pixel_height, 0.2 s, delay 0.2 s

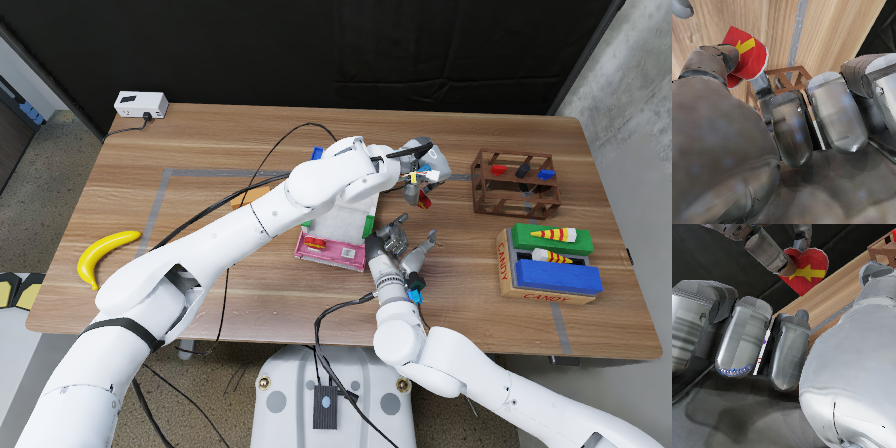R 178 672 350, 63 -22 75, 70 -27 -67, 60, tips -70 -130 231, -67 -202 232, -28 -145 132, -7 -147 129, 13 -153 122. L 183 649 408, -10 97 20, 68 -8 73, 13, tips -63 156 215, -64 178 217, -33 152 123, -12 153 120, 8 159 113. Camera 848, 0 89 46, 100 0 0

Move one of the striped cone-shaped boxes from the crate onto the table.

R467235177492523531503t500499500i500501500 L409197217494489492487t500500500
